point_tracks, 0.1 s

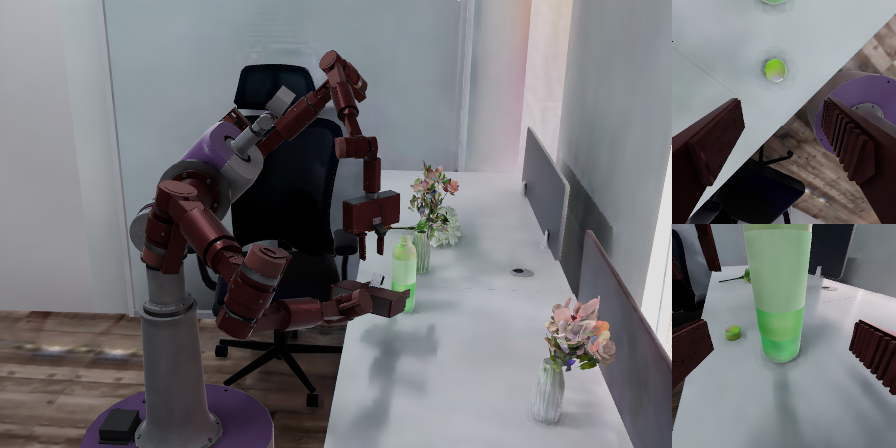R 132 165 1900, 49 -10 87, 87 18 -47, 92. L 96 78 2058, 1 94 33, -81 20 -55, 52. Base. Camera 902, 0 -94 -34
0: (367.2, 298.3, 1.795)
1: (369.0, 284.9, 1.926)
2: (409.1, 294.6, 1.874)
10: (371.7, 210.7, 2.018)
11: (361.0, 255.5, 2.039)
12: (381.7, 249.6, 2.078)
base: (0.000, 0.000, 0.000)

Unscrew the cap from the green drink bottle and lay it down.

done
